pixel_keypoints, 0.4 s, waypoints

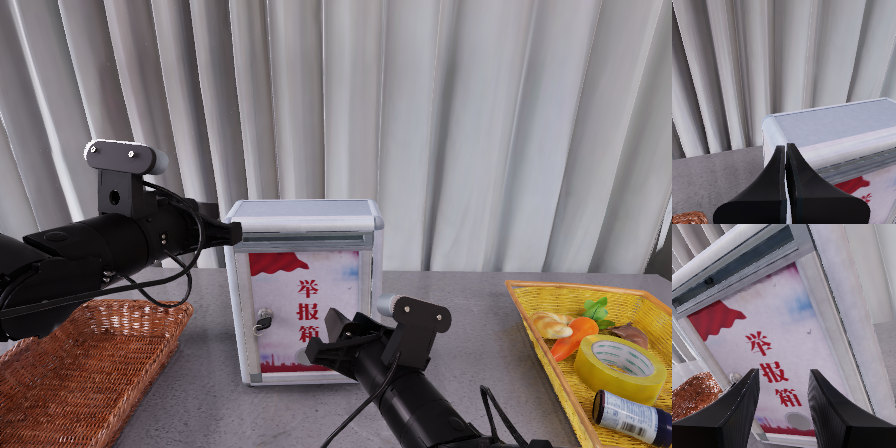R 13 122 467, -42 -35 84, 82 26 52, 35. L -154 -15 445, 28 -24 93, 96 9 -27, 0. Camera 461, 0 -92 -38

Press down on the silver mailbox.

R515763486464640496491666491 L359419580431436562417434564
